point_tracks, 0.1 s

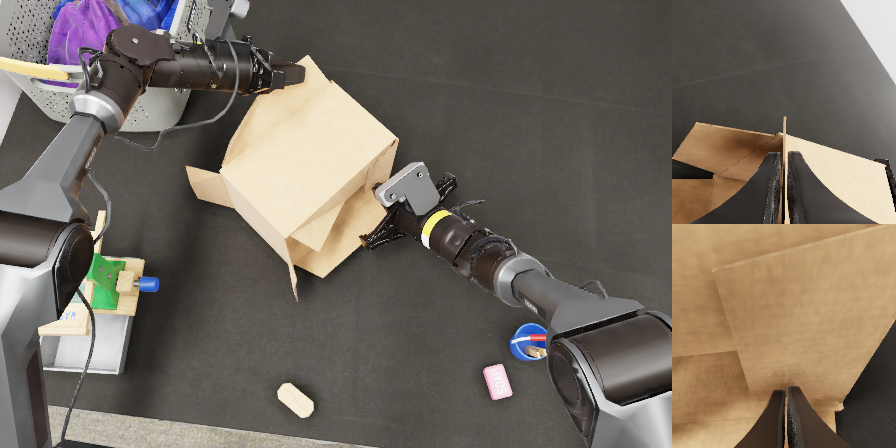R 67 -48 888, -51 -40 76, 79 -57 23, 0. L -56 -206 807, 82 -8 57, 56 35 -75, 3. Camera 854, 0 -36 -93
0: (431.4, 224.6, 0.797)
1: (375.7, 196.0, 0.885)
2: (386.0, 188.6, 0.890)
10: (212.4, 66.4, 0.739)
11: (298.9, 74.2, 0.799)
12: (290.6, 71.6, 0.815)

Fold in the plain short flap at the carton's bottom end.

0: (431.0, 221.4, 0.782)
1: (372.4, 188.2, 0.865)
2: (383.3, 180.5, 0.870)
10: (212.4, 66.4, 0.739)
11: (298.6, 74.1, 0.799)
12: (291.1, 71.7, 0.815)
